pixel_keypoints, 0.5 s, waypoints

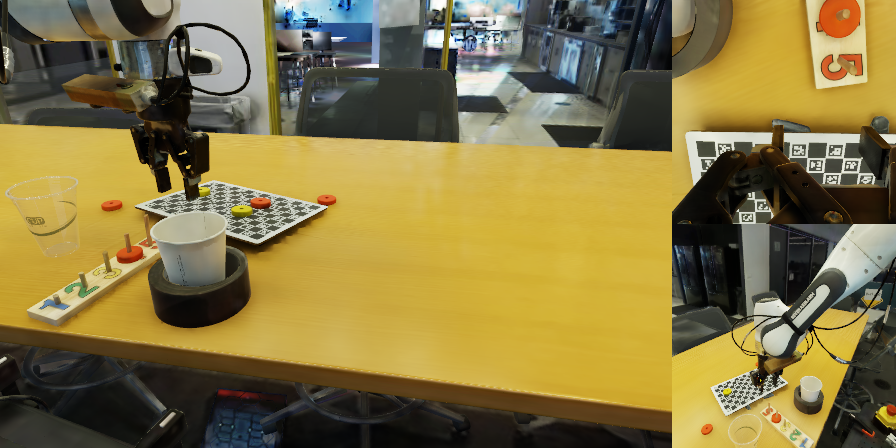R -244 -52 696, 1 90 43, -86 -22 47, 56. Camera 349, -1 -90 -44

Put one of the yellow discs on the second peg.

R395347621418456614384446600
